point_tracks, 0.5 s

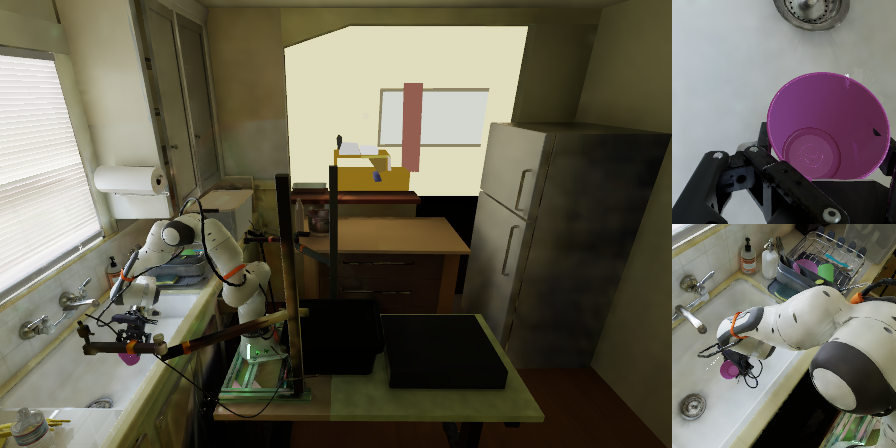R -915 579 1498, -13 98 -18, -99 -12 3, 73. Camera 1177, 0 -93 -37
0: (136.1, 326.7, 1.519)
1: (140.0, 355.9, 1.497)
2: (119.6, 353.1, 1.499)

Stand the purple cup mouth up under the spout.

0: (124.8, 334.8, 1.561)
1: (120.4, 363.1, 1.504)
2: (109.4, 362.1, 1.509)
